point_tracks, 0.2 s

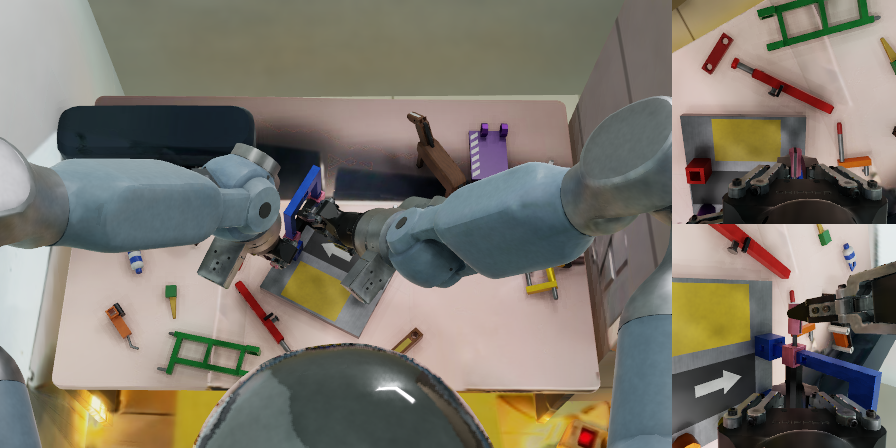R -47 -10 1276, -54 -13 83, -62 -60 -50, 18. L -87 52 1241, 10 27 96, -88 -42 21, 13. Camera 1215, 0 -43 -90
0: (348.9, 228.8, 1.176)
1: (312.7, 225.3, 1.286)
2: (296.5, 209.9, 1.267)
10: (261.5, 238.7, 1.126)
11: (266.5, 255.0, 1.245)
12: (286.4, 264.9, 1.238)

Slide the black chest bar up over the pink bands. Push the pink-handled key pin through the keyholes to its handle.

0: (348.7, 228.9, 1.176)
1: (308.9, 221.8, 1.281)
2: (300.3, 213.6, 1.271)
10: (263.0, 235.9, 1.127)
11: (271.9, 254.2, 1.244)
12: (283.8, 260.1, 1.240)
